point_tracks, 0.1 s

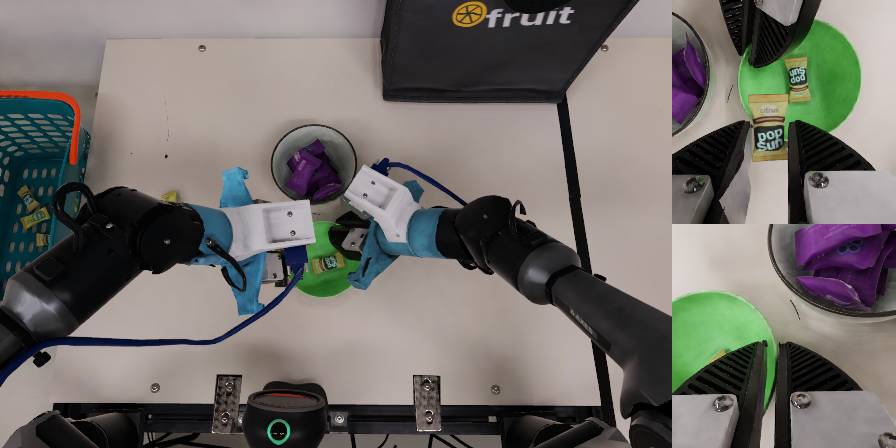R 8 8 677, -63 -1 77, 50 -77 40, 7. L -68 27 613, 40 9 91, 15 98 -16, 23. Camera 847, -1 -27 -96
0: (403.6, 231.6, 0.584)
1: (337.0, 237.1, 0.671)
2: (346.1, 222.7, 0.682)
10: (227.4, 239.0, 0.504)
11: (285.6, 261.2, 0.610)
12: (281.4, 228.9, 0.617)

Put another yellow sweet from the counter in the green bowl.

0: (403.5, 231.5, 0.584)
1: (338.1, 235.2, 0.673)
2: (344.9, 224.4, 0.681)
10: (256.5, 254.9, 0.521)
11: (310.1, 263.0, 0.627)
12: (305.9, 248.9, 0.632)
